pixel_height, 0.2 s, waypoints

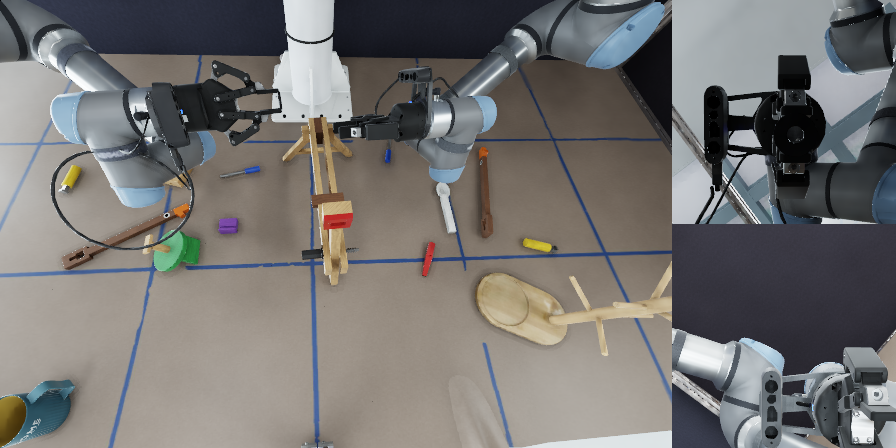R -94 369 406, 97 4 23, 11 80 -59, 29. L 31 424 397, -97 -4 -23, -21 60 77, 46. Camera 703, 4 91 41, 100 -5 0

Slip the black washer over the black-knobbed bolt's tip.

R273101333501501499471 L319120299501501499500
